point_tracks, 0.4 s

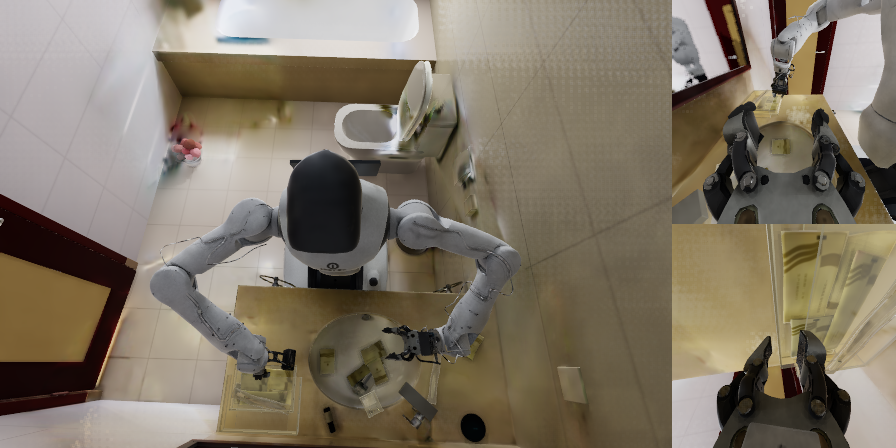R -265 527 1201, -2 54 84, -4 84 -54, 36. L 165 391 1067, -99 0 -16, -6 -91 42, 71. Camera 1372, 0 -39 -92
0: (257.7, 361.3, 1.100)
1: (265.0, 359.3, 1.216)
2: (262.6, 375.6, 1.186)
10: (421.2, 341.8, 1.085)
11: (384.6, 329.3, 1.086)
12: (388.2, 358.8, 1.048)

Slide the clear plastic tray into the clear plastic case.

0: (261.0, 339.5, 1.139)
1: (266.5, 352.9, 1.235)
2: (261.1, 373.8, 1.156)
10: (421.1, 341.8, 1.086)
11: (384.6, 329.1, 1.086)
12: (388.2, 358.9, 1.048)
